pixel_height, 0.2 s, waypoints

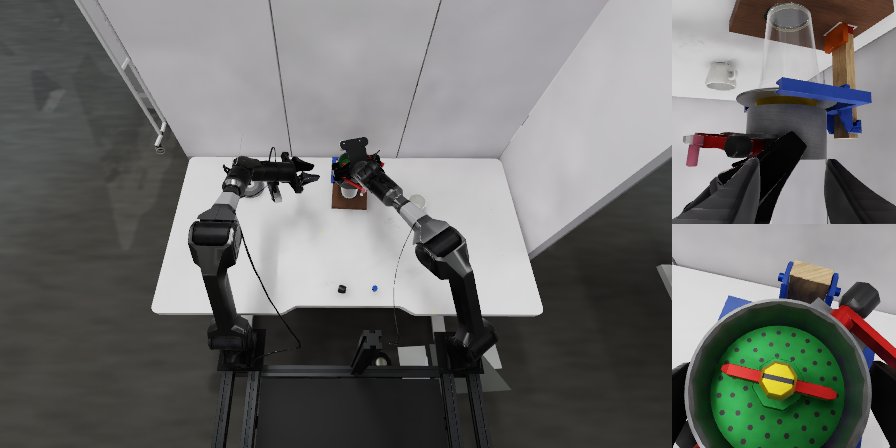R 58 864 674, -16 70 69, 97 0 23, 98. L -68 847 631, 82 47 33, -37 -1 93, 36. Camera 1043, 1 88 47, 100 -1 0

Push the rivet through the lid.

R355168203499500501501 L304176168520509525542
